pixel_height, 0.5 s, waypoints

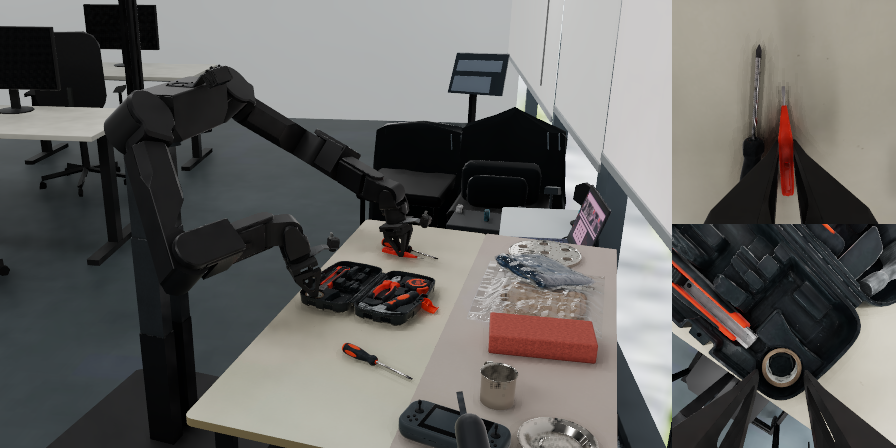R -61 772 1652, 31 95 9, 29 0 -96, 51. L 187 797 1954, 19 98 -11, -50 0 -87, 15. Camera 813, 0 34 94, 100 0 0

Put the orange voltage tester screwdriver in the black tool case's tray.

R317273096500513499499 L400236072498521497485
